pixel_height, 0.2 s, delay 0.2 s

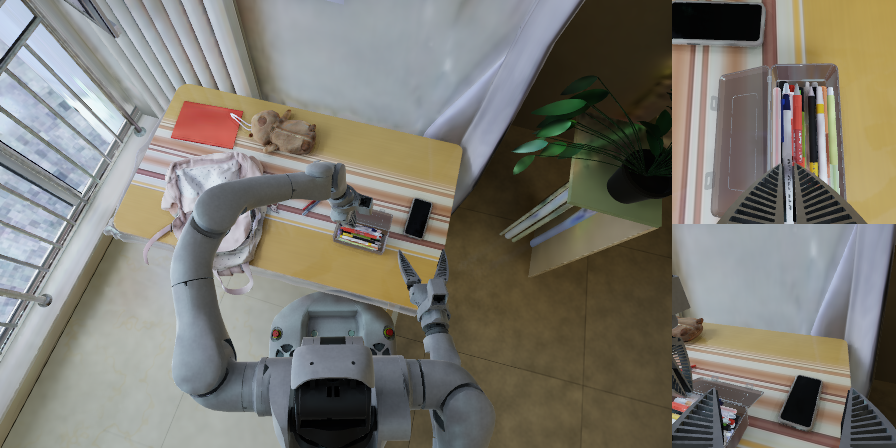R 264 1079 286, 0 38 93, 100 -1 1, 119. L 68 1201 423, 23 97 -6, -26 0 -96, 8. Camera 1277, 1 94 33, 100 -1 0

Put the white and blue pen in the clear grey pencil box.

L358232072499502500492
